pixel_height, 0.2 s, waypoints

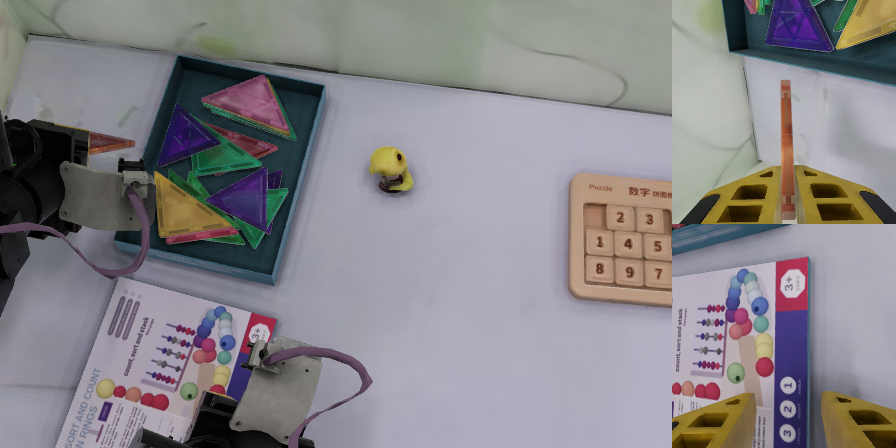R -82 758 108, -16 82 55, 92 32 -22, 33. L -243 715 343, 14 72 68, -15 70 -70, 5. Camera 817, 0 94 35, 100 0 0

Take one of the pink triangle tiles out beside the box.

R243413059500500500501 L059170090500501499495
